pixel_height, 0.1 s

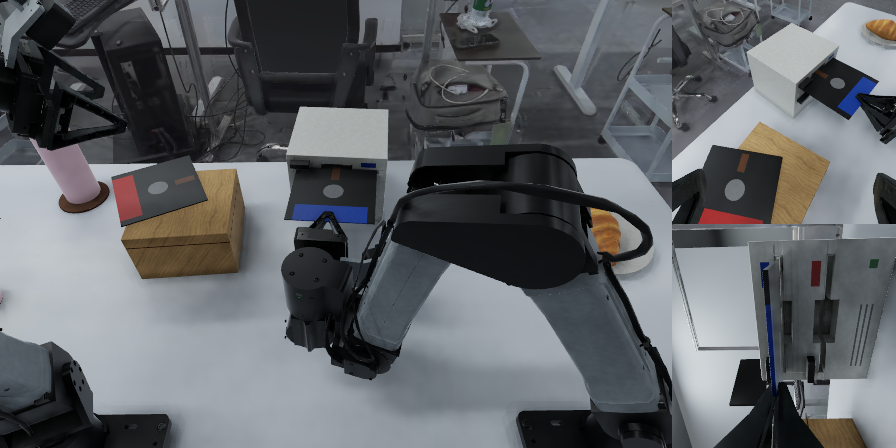R -19 451 455, 10 -1 100, 0 100 0, 2. L -281 263 463, 69 55 47, 57 -1 -82, 98. Camera 563, -1 71 70, 100 2 0

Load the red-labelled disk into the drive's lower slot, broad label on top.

R328219112500500500498 L101105299500500500501
